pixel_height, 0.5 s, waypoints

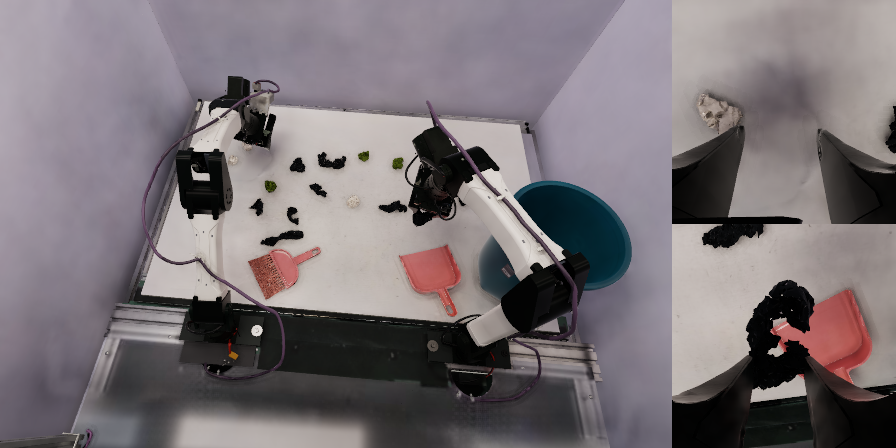R 224 759 432, 8 93 36, 96 3 -29, 37. L -230 895 748, 19 85 49, 94 -2 -33, 58. Camera 947, 1 89 46, 100 -1 0

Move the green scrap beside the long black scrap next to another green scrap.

R443199264511487501498 L282135087514494499501
